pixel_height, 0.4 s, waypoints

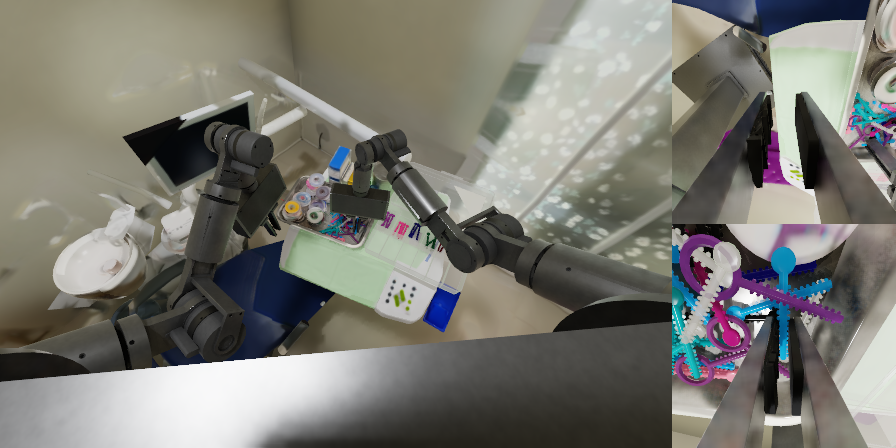R 59 802 487, -2 100 -9, 98 0 -20, 6. L -171 667 401, 16 98 -7, 43 0 90, 14. Base. Head -5 58. Camera 826, -1 85 53, 100 1 0

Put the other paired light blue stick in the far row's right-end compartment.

R357225035477499505498 L274229159500500500499 B500500500 E501499
